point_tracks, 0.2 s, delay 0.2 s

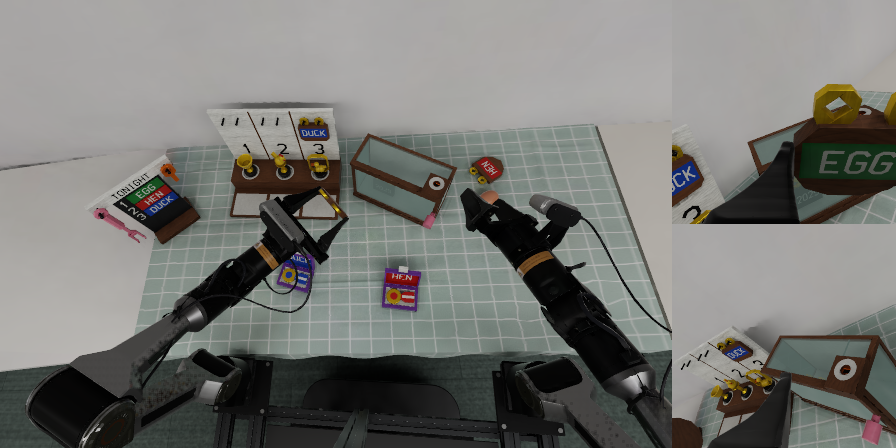R 258 -39 619, -28 -70 65, 83 16 53, 85. L -13 -31 660, 75 -60 26, 65 75 -14, 69. Camera 850, -9 -40 -91
0: (528.7, 253.8, 0.541)
1: (465.5, 195.3, 0.591)
2: (502.3, 206.9, 0.647)
10: (277.1, 247.4, 0.629)
11: (344.5, 225.3, 0.654)
12: (313.4, 189.5, 0.667)

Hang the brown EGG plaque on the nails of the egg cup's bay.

0: (554.8, 253.5, 0.523)
1: (494.1, 200.9, 0.611)
2: (541.1, 222.0, 0.637)
10: (255.9, 210.0, 0.671)
11: (301.6, 173.7, 0.723)
12: (281.9, 162.7, 0.731)
